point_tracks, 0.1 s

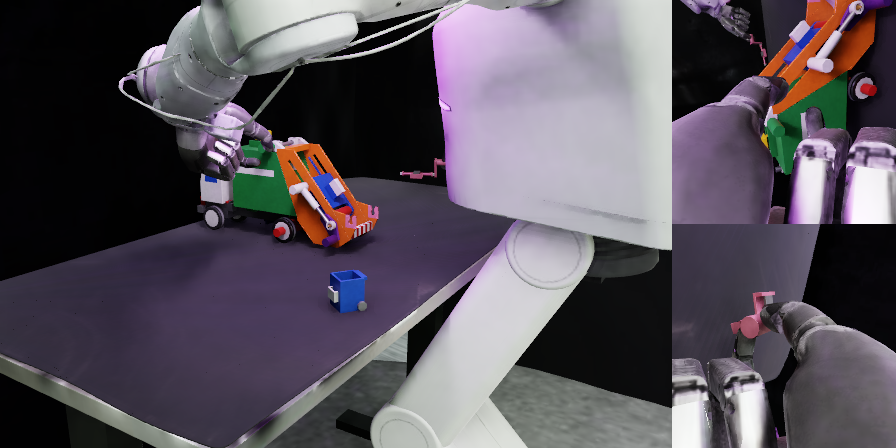R 268 -154 1545, -81 57 -16, -19 -50 -85, 12, tips -36 -85 195, -33 -103 194, -18 -75 99, 1 -78 91, 19 -87 80. L -120 -112 1008, 78 31 55, -62 55 56, 26, tips -43 78 196, -41 112 196, -17 75 101, 3 76 93, 21 82 84. Camera 338, 0 -97 -26
0: (481.0, 135.8, 1.564)
1: (444.1, 165.9, 1.559)
2: (443.6, 158.4, 1.532)
3: (-0.036, -0.085, 0.195)
4: (-0.033, -0.103, 0.194)
5: (-0.018, -0.075, 0.099)
6: (0.001, -0.078, 0.091)
7: (0.019, -0.087, 0.080)
10: (195.1, 126.0, 0.942)
11: (254.0, 163.7, 1.021)
12: (269.6, 146.5, 0.995)
13: (-0.043, 0.078, 0.196)
14: (-0.041, 0.112, 0.196)
15: (-0.017, 0.075, 0.101)
16: (0.003, 0.076, 0.093)
17: (0.021, 0.082, 0.084)

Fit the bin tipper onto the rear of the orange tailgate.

0: (479.0, 134.6, 1.554)
1: (442.6, 163.8, 1.540)
2: (442.4, 159.0, 1.523)
4: (-0.033, -0.102, 0.194)
10: (195.1, 126.0, 0.942)
11: (253.7, 164.1, 1.022)
12: (270.0, 146.1, 0.995)
13: (-0.043, 0.079, 0.196)
14: (-0.041, 0.111, 0.196)
